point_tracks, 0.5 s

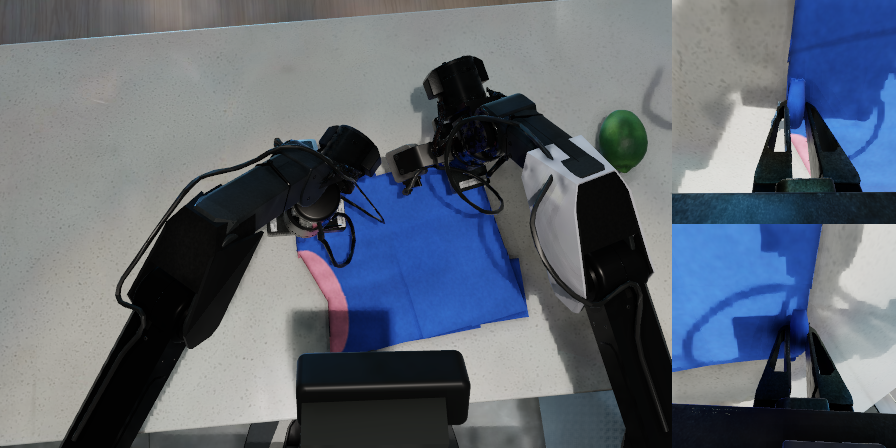R 165 -94 1047, -6 4 100, -27 -96 2, 12. L -49 2 1028, -12 17 98, 99 -7 13, 12. Camera 1014, 0 -25 -97
0: (471.0, 146.3, 0.928)
1: (453.7, 169.1, 1.047)
2: (447.6, 148.0, 1.048)
10: (308.0, 209.4, 0.911)
11: (312.2, 224.8, 1.030)
12: (289.8, 226.4, 1.026)

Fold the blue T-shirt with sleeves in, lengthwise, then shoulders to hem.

0: (471.6, 140.8, 0.895)
1: (450.6, 154.7, 1.015)
2: (446.9, 140.9, 1.014)
10: (292.2, 226.6, 0.896)
11: (301.6, 218.8, 1.016)
12: (287.3, 219.4, 1.016)
